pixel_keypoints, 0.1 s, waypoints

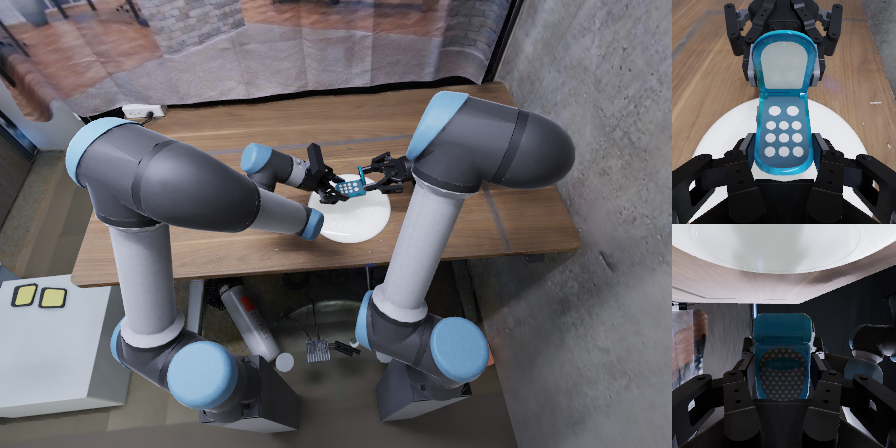R 87 -128 1039, -97 25 3, 20 84 -51, 48. L 17 -101 1056, 75 20 62, 20 84 -51, 49. Camera 957, -2 -52 -86

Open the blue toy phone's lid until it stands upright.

R572423516531428493533439512 L473431500506454510504442491
